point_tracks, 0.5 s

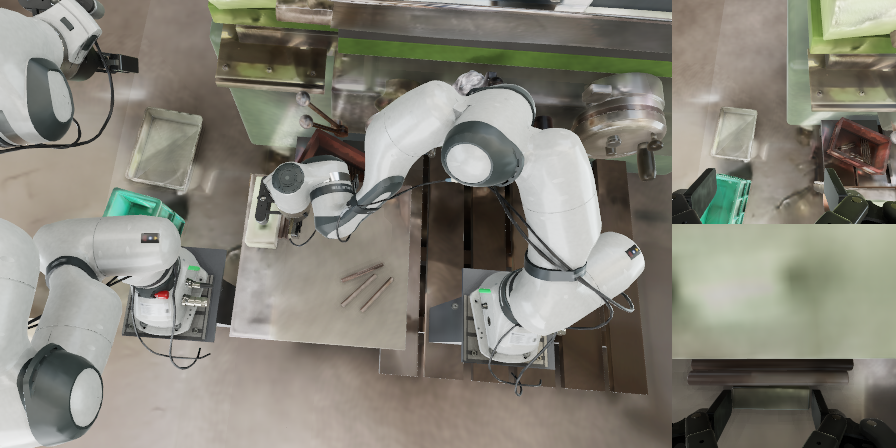R -106 -15 1280, -2 23 97, 13 -96 23, 70. L -442 -311 883, 3 -24 97, 100 8 -1, 89. Camera 1242, 1 -26 -97
0: (296.0, 207.6, 1.163)
1: (296.4, 234.0, 1.269)
2: (301.1, 203.7, 1.290)
10: (75.6, 58.6, 0.767)
11: (139.0, 68.0, 0.883)
12: (84.1, 63.6, 0.884)

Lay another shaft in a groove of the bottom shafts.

0: (304.4, 210.0, 1.101)
1: (300.4, 236.7, 1.208)
2: (312.7, 206.6, 1.228)
